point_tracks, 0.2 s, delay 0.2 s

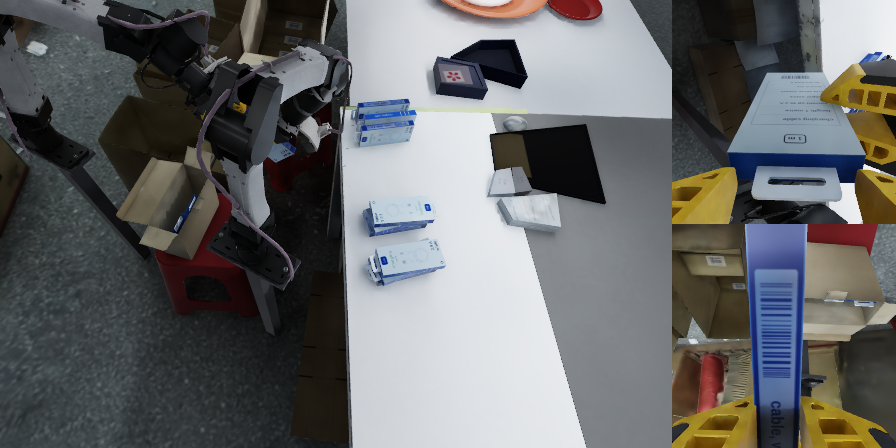R -152 -216 917, -65 28 71, -17 86 -49, 18. L -233 -250 886, 62 48 61, 76 -20 -62, 59. Camera 865, 7 -48 -87
0: (300.7, 106.2, 0.832)
1: (272.7, 125.4, 0.926)
2: (268.6, 137.3, 0.908)
10: (186.6, 74.8, 0.812)
11: (243.1, 106.2, 0.861)
12: (222.2, 119.3, 0.910)

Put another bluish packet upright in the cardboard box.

0: (300.4, 105.9, 0.832)
1: (271.8, 125.6, 0.925)
2: (268.3, 135.9, 0.909)
10: (185.8, 73.3, 0.810)
11: (240.1, 106.3, 0.864)
12: (224.1, 116.5, 0.902)
